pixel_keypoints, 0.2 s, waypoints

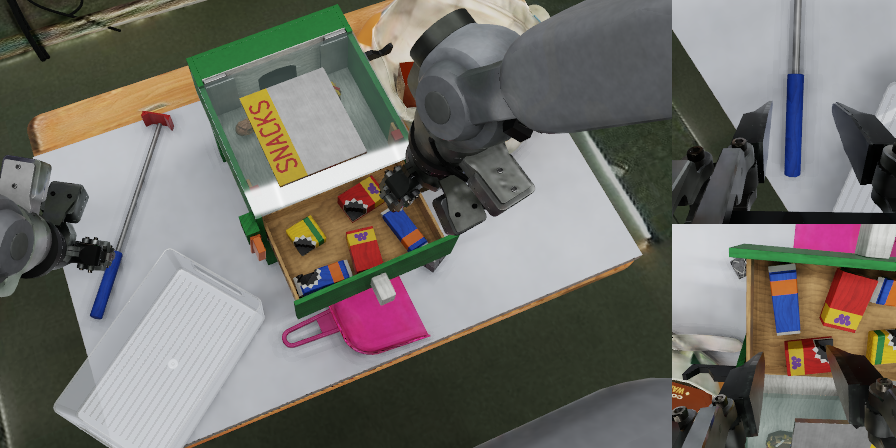R 86 -33 850, -10 26 96, -81 54 -23, 43. L -322 40 954, 5 8 100, 99 16 -7, 41. Camera 979, 0 -39 -92

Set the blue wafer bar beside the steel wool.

R592412507592440507548483505 L223538500286550500239538500
